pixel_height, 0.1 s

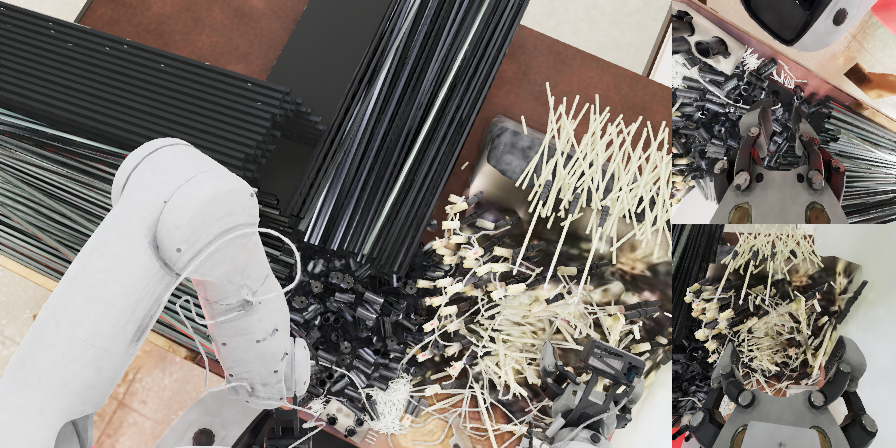R 358 968 42, 35 57 74, 91 -3 -41, 120. L -86 1129 20, 1 100 -5, -100 1 -4, 24. Camera 1216, 0 97 24, 100 0 0

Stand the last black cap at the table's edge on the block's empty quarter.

L275375079500498501499
